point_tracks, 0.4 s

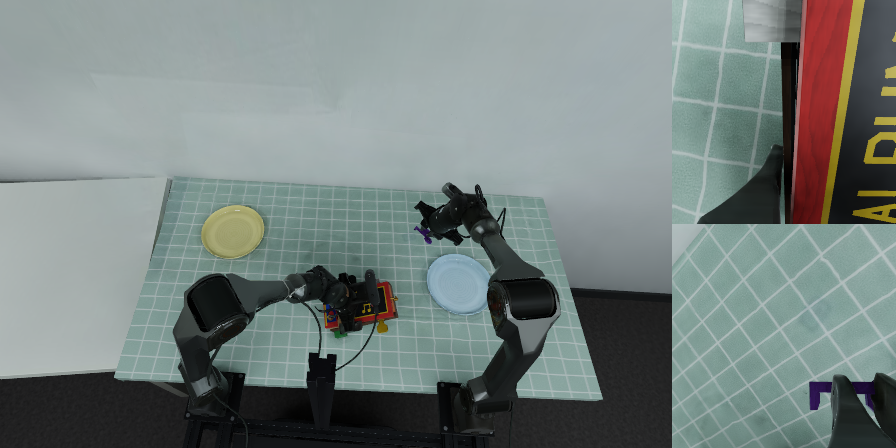R 247 15 1049, -16 24 96, 72 69 -6, 16. L 50 218 1007, 34 41 85, 9 88 -46, 87. Camera 1025, 3 -53 -85
0: (447.2, 217.9, 0.934)
1: (423.0, 224.8, 1.050)
2: (432.9, 234.1, 1.048)
10: (340.0, 296.8, 0.905)
11: (357.9, 329.4, 0.982)
12: (353.2, 288.7, 1.031)

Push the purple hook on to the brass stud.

0: (457.0, 233.2, 0.888)
1: (427.3, 241.8, 0.998)
2: (432.0, 248.7, 0.997)
10: (342.8, 294.1, 0.886)
11: (365.9, 321.8, 0.965)
12: (359.8, 285.2, 1.006)
